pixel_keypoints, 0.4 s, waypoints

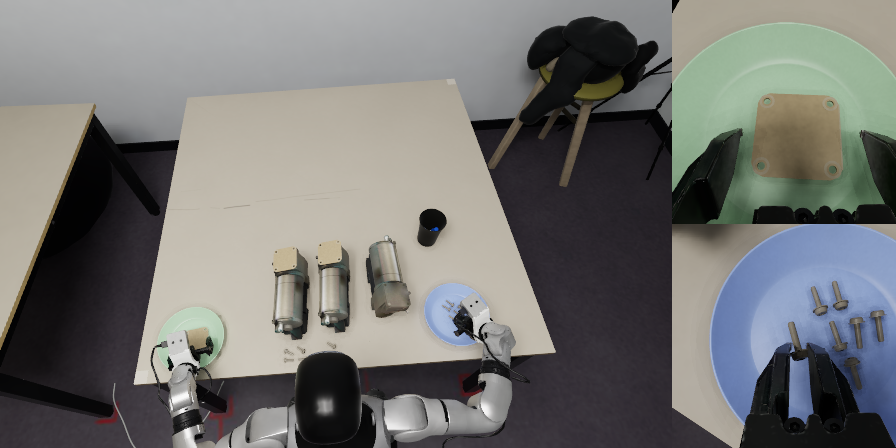R 339 269 1142, -34 -4 94, 83 -48 28, 10. L -397 331 1138, -17 -31 93, 97 -22 10, 81. Camera 1174, -2 -52 -85

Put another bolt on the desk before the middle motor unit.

R649660498617643499622638496 L352718500378669500339683500
